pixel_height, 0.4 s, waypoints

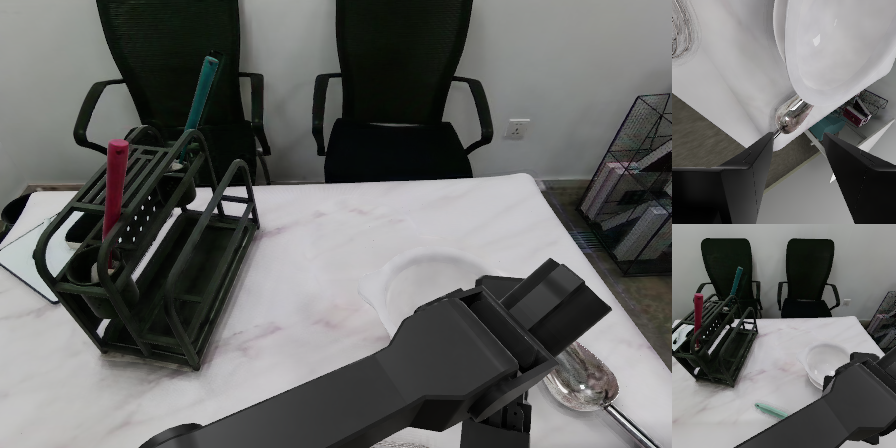R 209 453 221, 49 79 37, 17 -51 84, 45. Camera 642, 1 70 71, 100 -1 0

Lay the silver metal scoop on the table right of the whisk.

R440362173529513492501
